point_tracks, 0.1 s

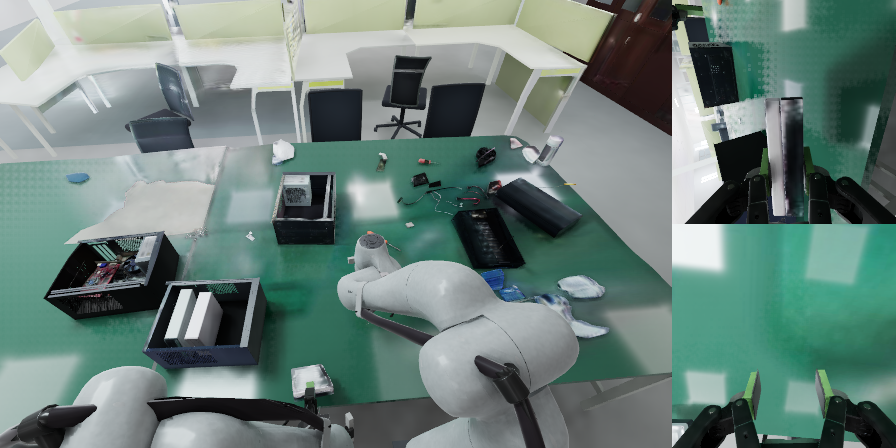R 106 282 1052, 2 69 73, 97 -18 14, 60. L -74 504 891, -7 -29 95, 7 95 29, 32. Camera 1095, -2 -69 -73
0: (367.4, 284.8, 0.965)
1: (354.9, 305.3, 1.046)
2: (376.3, 300.5, 1.057)
10: (311.2, 428.6, 0.776)
11: (312.3, 397.6, 0.898)
12: (310.7, 384.0, 0.883)

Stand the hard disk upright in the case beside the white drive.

0: (367.4, 284.8, 0.964)
1: (354.9, 305.3, 1.046)
2: (376.3, 300.5, 1.057)
10: (311.0, 427.9, 0.774)
11: (311.7, 392.8, 0.891)
12: (311.1, 387.5, 0.885)
